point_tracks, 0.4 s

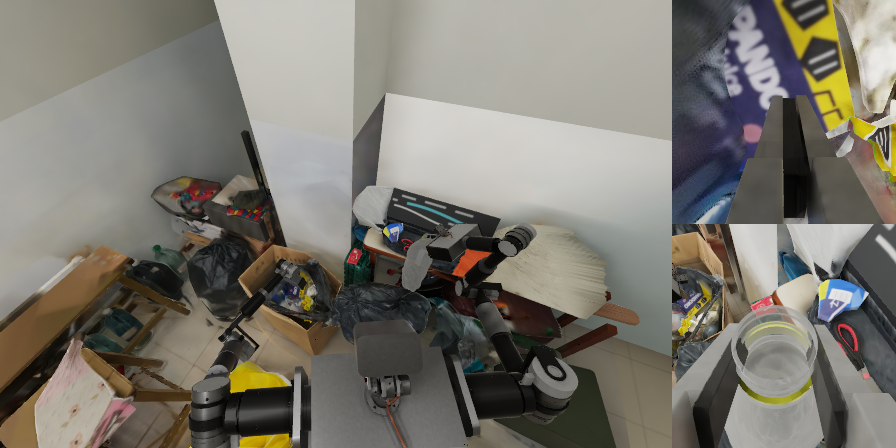R 314 50 976, -43 -3 90, 79 -49 37, 24. L -216 326 1504, 10 50 86, 86 39 -33, 0. Camera 1476, -3 -63 -77
0: (454.2, 241.2, 0.868)
1: (422.0, 241.6, 0.968)
2: (430.4, 235.2, 0.984)
10: (290.5, 277.1, 1.401)
11: (297.3, 285.5, 1.501)
12: (294.3, 283.8, 1.507)

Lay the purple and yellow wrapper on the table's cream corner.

0: (454.2, 241.2, 0.868)
1: (422.4, 241.2, 0.969)
2: (429.9, 235.6, 0.983)
10: (289.7, 275.8, 1.402)
11: (296.4, 284.5, 1.501)
12: (293.4, 282.8, 1.508)
